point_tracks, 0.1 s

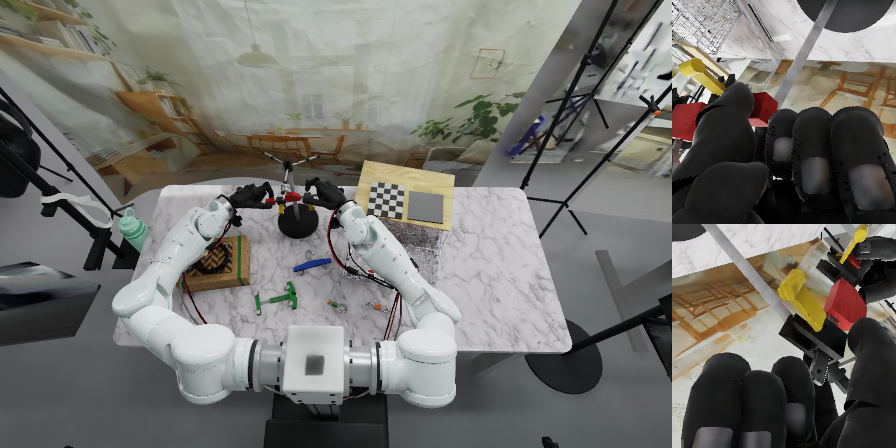R -96 -96 1215, -99 -1 13, -8 84 -54, 31, tips -1 -123 194, 17 -153 191, 11 -119 113, 15 -111 103, 21 -114 97. L -223 -77 1262, 85 33 41, 7 -85 52, 15, tips -21 144 197, -16 155 197, -11 118 119, -7 115 105, 2 117 92. Camera 1289, -1 -52 -85
0: (343.0, 195.3, 1.199)
1: (308.2, 189.3, 1.228)
2: (306.4, 201.4, 1.201)
3: (-0.001, -0.123, 0.194)
4: (0.017, -0.153, 0.191)
5: (0.011, -0.119, 0.113)
6: (0.015, -0.111, 0.103)
7: (0.021, -0.114, 0.097)
10: (238.3, 189.0, 1.213)
11: (272.4, 197.6, 1.271)
12: (270.7, 205.8, 1.253)
13: (-0.021, 0.144, 0.197)
14: (-0.016, 0.155, 0.197)
15: (-0.011, 0.118, 0.119)
16: (-0.007, 0.115, 0.105)
17: (0.002, 0.117, 0.092)

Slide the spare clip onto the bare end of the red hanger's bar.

0: (350.7, 197.2, 1.215)
1: (316.5, 189.9, 1.252)
2: (314.4, 206.7, 1.215)
3: (-0.007, -0.118, 0.195)
4: (0.014, -0.161, 0.196)
7: (0.021, -0.115, 0.096)
10: (238.4, 189.0, 1.213)
11: (272.3, 199.0, 1.268)
12: (271.2, 204.4, 1.256)
13: (-0.022, 0.144, 0.197)
